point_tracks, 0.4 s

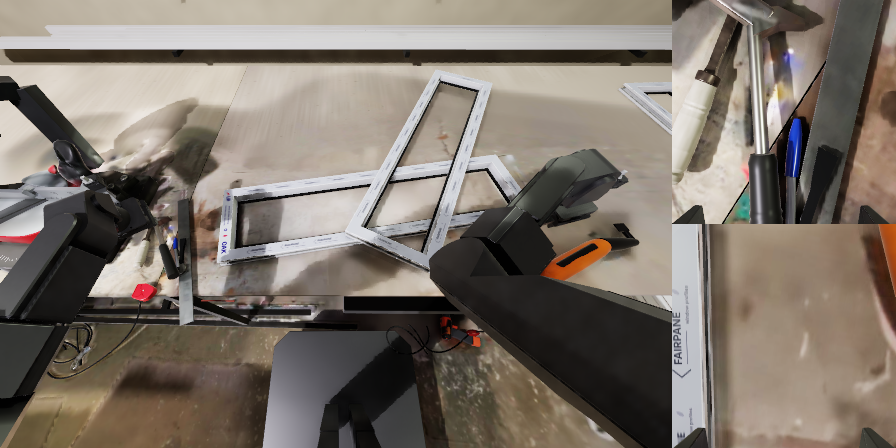R 520 -25 557, 33 42 84, 16 85 -49, 59. L -484 7 555, -23 17 96, 84 -46 28, 60. Base. Camera 626, 0 -50 -87
0: (572.2, 186.8, 0.456)
1: (535.6, 201.2, 0.577)
2: (555.5, 227.7, 0.538)
10: (103.2, 217.3, 0.440)
11: (157.7, 219.5, 0.566)
12: (122.6, 234.6, 0.544)
base: (0.000, 0.000, 0.000)

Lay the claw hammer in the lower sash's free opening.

0: (577.3, 188.9, 0.450)
1: (539.3, 203.1, 0.571)
2: (560.0, 230.4, 0.531)
10: (102.9, 220.0, 0.451)
11: (156.0, 222.2, 0.577)
12: (121.2, 237.1, 0.554)
